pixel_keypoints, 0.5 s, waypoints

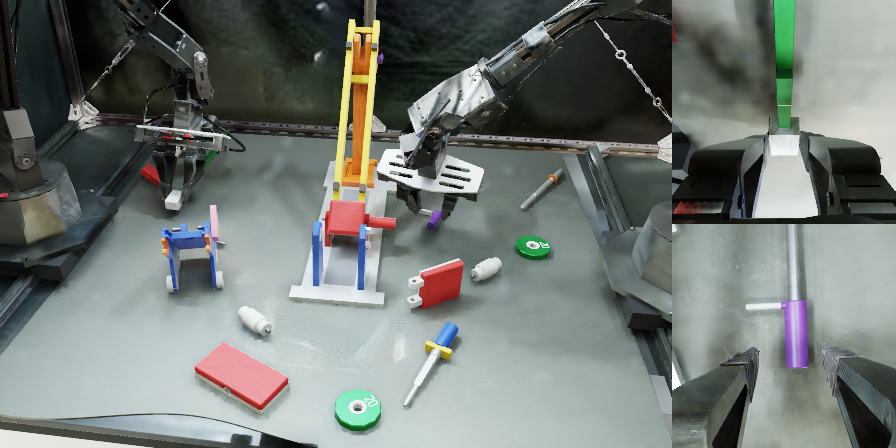R 150 -19 1020, 17 49 85, 91 25 -32, 34. L -263 -45 1056, -11 99 7, 98 12 -17, 21. Camera 587, 0 -83 -56

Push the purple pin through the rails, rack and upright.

R591431508581488507611498508 L347350500346460502335458498
